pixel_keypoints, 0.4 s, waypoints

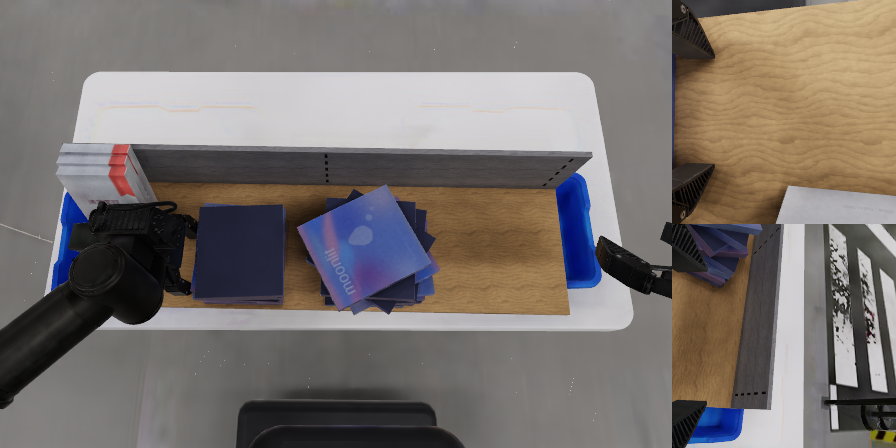R 373 10 644, -33 -44 84, 94 -15 29, 104. L -268 74 934, 12 31 94, 2 -95 31, 90. Camera 1002, 0 -30 -95

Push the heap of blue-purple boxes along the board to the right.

R864584500 L333532499364518498358597500
